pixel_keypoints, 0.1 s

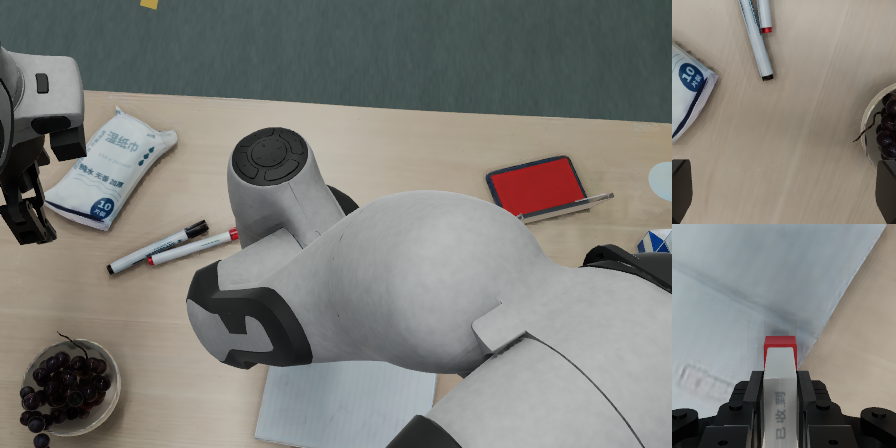R -58 85 1038, 0 45 90, -94 30 -15, 14. L -309 -28 879, 0 44 90, 22 88 -42, 85. Camera 1037, 0 -44 -90

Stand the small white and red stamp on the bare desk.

R465507476476566478461575479 L168371500212527500205398500
